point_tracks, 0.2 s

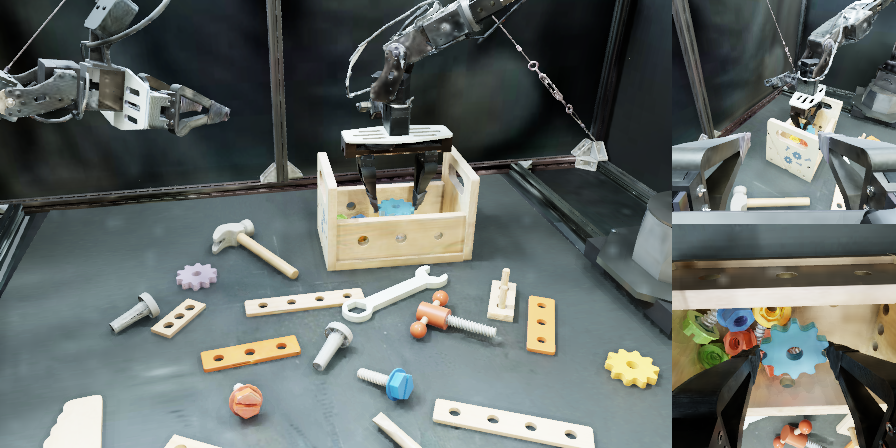R 87 -28 920, 0 88 47, 99 -6 12, 51. L -155 -140 763, 79 -7 61, 60 30 -74, 61. Camera 469, 0 -88 -47
0: (399.5, 125.3, 0.864)
1: (371.6, 206.0, 0.916)
2: (419.7, 203.0, 0.924)
10: (106.8, 103.6, 0.690)
11: (223.3, 113.5, 0.733)
12: (192.7, 102.6, 0.793)

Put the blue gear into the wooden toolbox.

0: (401.3, 133.2, 0.867)
1: (380.1, 213.6, 0.919)
2: (418.1, 210.5, 0.925)
10: (106.7, 103.6, 0.690)
11: (223.3, 113.6, 0.733)
12: (192.7, 102.6, 0.793)
